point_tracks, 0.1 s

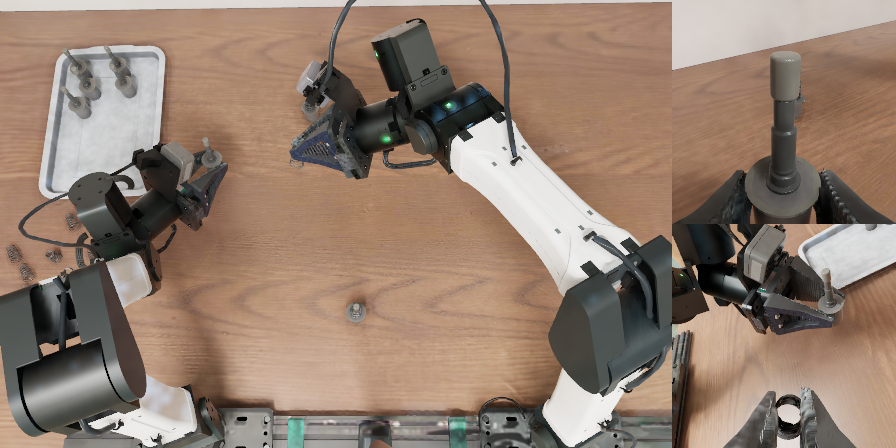R -44 -96 722, -86 19 47, 20 -72 66, 14. L -188 -90 845, 61 -65 46, 79 56 -26, 26. Camera 888, -2 -32 -95
0: (385.9, 123.8, 0.666)
1: (298.6, 158.0, 0.711)
2: (304.8, 141.4, 0.734)
10: (150.8, 215.4, 0.790)
11: (222.4, 172.4, 0.839)
12: (200.2, 156.3, 0.851)

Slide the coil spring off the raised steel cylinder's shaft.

0: (363.2, 119.9, 0.691)
1: (277.8, 148.1, 0.731)
2: (283.6, 143.7, 0.749)
10: (113.7, 201.3, 0.795)
11: (164.4, 144.2, 0.855)
12: (152.9, 140.2, 0.859)
